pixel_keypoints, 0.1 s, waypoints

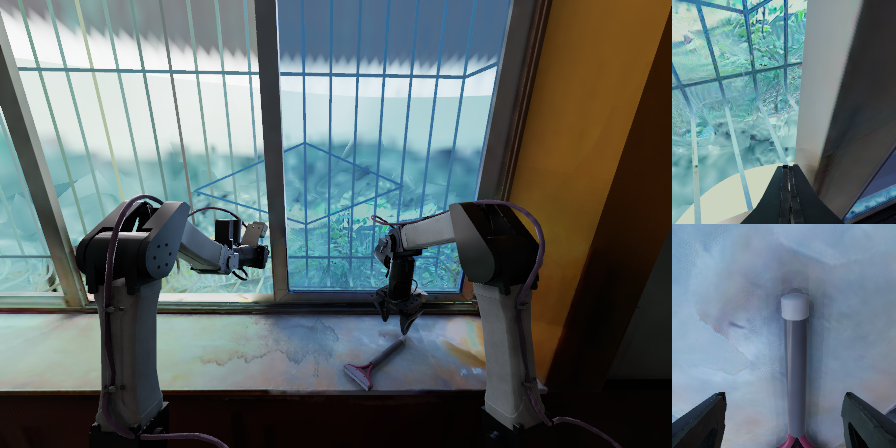R 157 265 721, -3 94 33, 64 27 -72, 59. L -221 91 851, 32 2 95, 94 10 -32, 0. Camera 552, 2 -95 -31

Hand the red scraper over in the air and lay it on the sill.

R563595497549644488571664495 L400535464432534462427532464
